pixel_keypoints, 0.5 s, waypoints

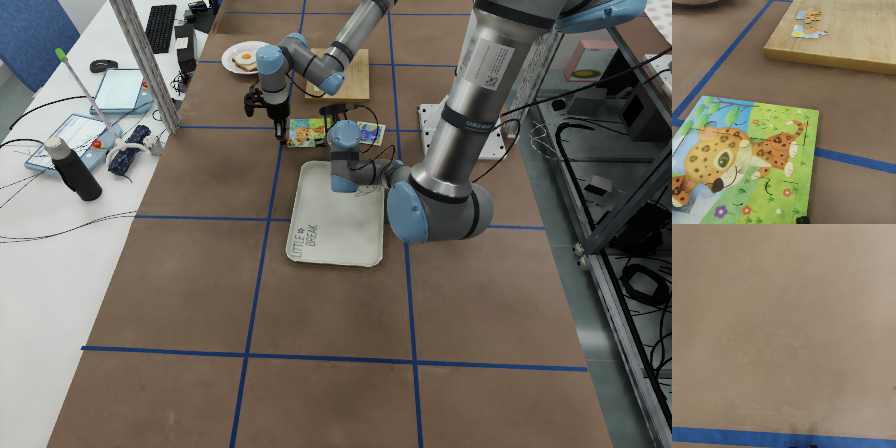R -179 -284 1396, 2 58 82, -3 -81 58, 11. L -17 -277 1392, -15 -13 98, 98 -18 12, 0. Camera 984, -1 -59 -81

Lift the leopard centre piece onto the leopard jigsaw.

R442334501446382498448369502 L500375500498378500492379500
